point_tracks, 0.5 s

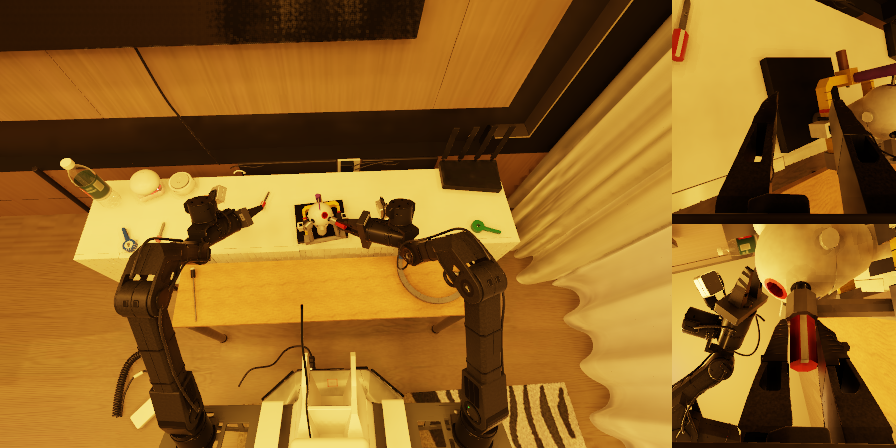R 18 3 923, -88 -19 44, 23 64 73, 15. L -229 -41 953, 57 -42 71, 73 -15 -67, 30. Camera 982, 0 -45 -89
0: (382.8, 233.9, 0.871)
1: (341.0, 221.1, 0.910)
2: (343.7, 229.1, 0.936)
10: (222.9, 227.3, 0.868)
11: (261.5, 208.1, 0.937)
12: (251.7, 211.2, 0.970)

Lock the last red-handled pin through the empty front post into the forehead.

0: (382.8, 233.8, 0.870)
1: (341.6, 222.8, 0.915)
2: (343.1, 227.3, 0.930)
10: (225.5, 221.2, 0.885)
11: (259.3, 208.3, 0.979)
12: (246.0, 208.5, 0.999)
